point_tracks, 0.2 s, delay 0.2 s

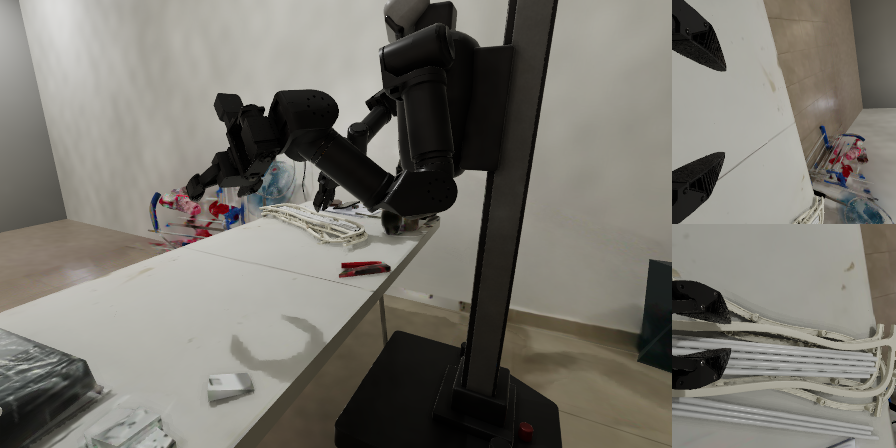R -59 -59 1367, -28 80 54, 66 -25 71, 29. L -269 -56 788, -54 38 75, 77 -15 63, 92. Camera 421, 0 -96 -28
0: (329.3, 182.8, 1.303)
1: (316.6, 210.4, 1.350)
2: (325.2, 207.7, 1.385)
10: (234.0, 173.6, 0.697)
11: (240.4, 196.9, 0.823)
12: (191.6, 202.3, 0.752)

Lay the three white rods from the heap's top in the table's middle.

0: (330.2, 178.3, 1.343)
1: (315.7, 203.1, 1.397)
2: (325.0, 201.3, 1.430)
